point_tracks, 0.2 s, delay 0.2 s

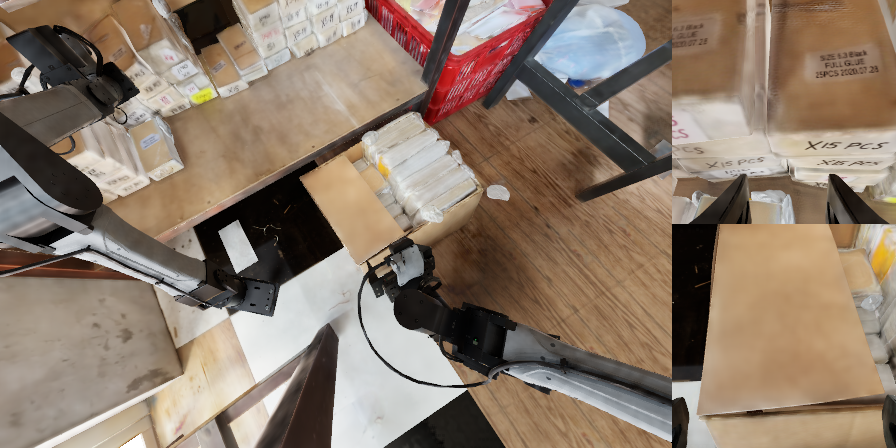R 120 72 503, -33 -54 77, 88 -48 4, 97. L -553 -348 542, -48 -56 67, 82 -57 10, 40. Camera 777, -9 -27 -96
0: (421.0, 296.8, 0.410)
1: (366.0, 267.6, 0.501)
2: (409.9, 243.2, 0.506)
10: (102.0, 91.5, 0.461)
11: (124.6, 78.0, 0.545)
12: (102.6, 90.0, 0.539)

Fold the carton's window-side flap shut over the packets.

0: (421.0, 296.8, 0.410)
1: (365.8, 267.7, 0.501)
2: (410.2, 243.1, 0.506)
10: (98.8, 96.6, 0.435)
11: (120.9, 73.1, 0.511)
12: (85.6, 94.9, 0.501)
